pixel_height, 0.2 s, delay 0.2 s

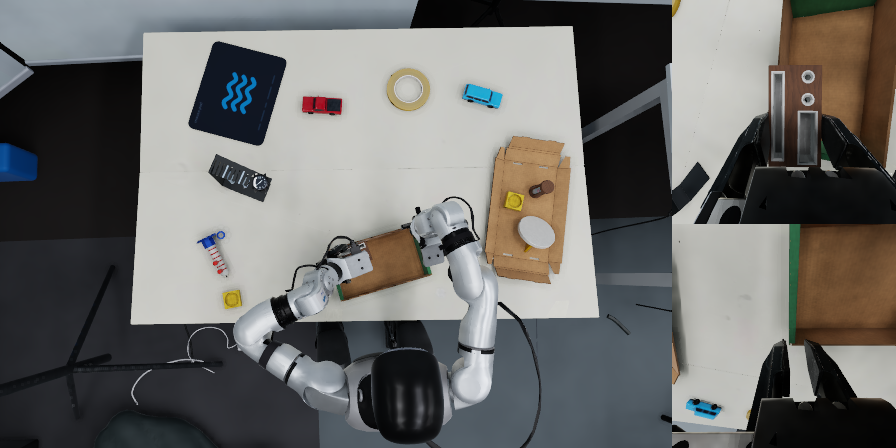R 201 1140 108, 3 100 1, -96 3 -27, 19. L 29 1139 42, 39 84 36, 35 23 -91, 50. Camera 1222, 0 99 11, 100 0 0

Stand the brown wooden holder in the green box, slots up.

R419230082500500500499 L355257082504507501458
